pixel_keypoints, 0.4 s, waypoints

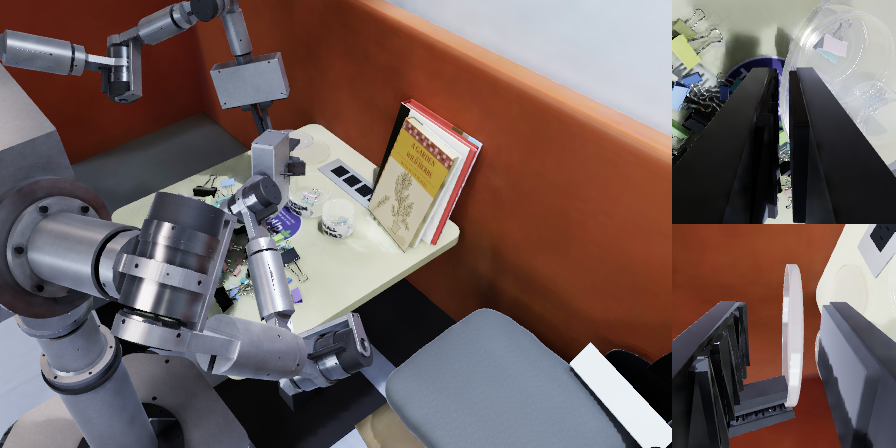R -91 -149 1252, 26 -44 86, -4 88 47, 30. L -151 -197 1322, 20 82 53, 98 -14 -16, 4. Camera 939, -1 -72 -69

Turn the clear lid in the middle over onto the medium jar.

R432429501450381502450410500 L416287499435364500428366499
